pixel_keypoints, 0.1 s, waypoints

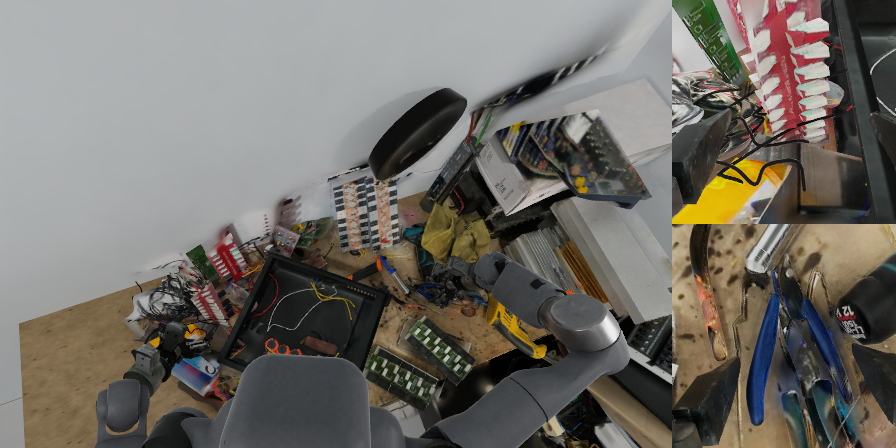R 304 206 1383, -32 30 90, 34 -85 40, 76. L -361 259 1174, 26 -38 89, 93 33 -13, 88. Camera 1351, 2 -48 -88

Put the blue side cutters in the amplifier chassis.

R617590504594612510599587498
